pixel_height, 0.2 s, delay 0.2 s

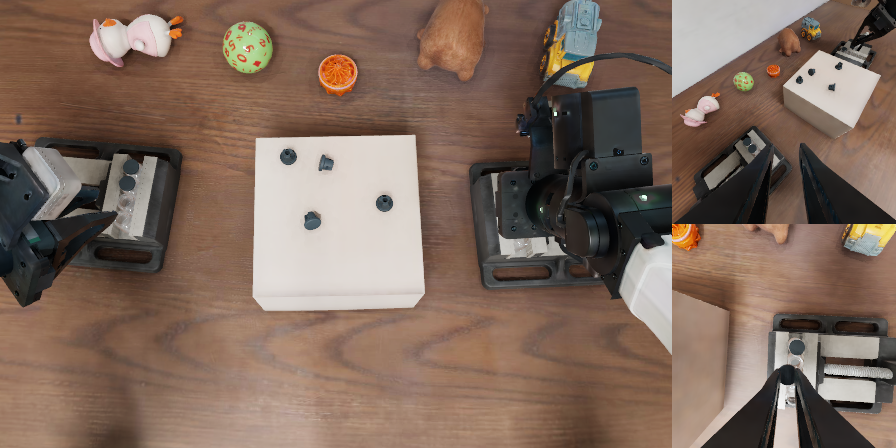R 201 609 205, -4 91 41, 100 2 7, 15. L -223 504 157, 60 61 51, 63 2 -77, 26. Camera 712, -1 96 27, 100 1 0

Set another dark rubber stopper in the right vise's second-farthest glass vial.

R526194100501503499496 L096209204498500500501
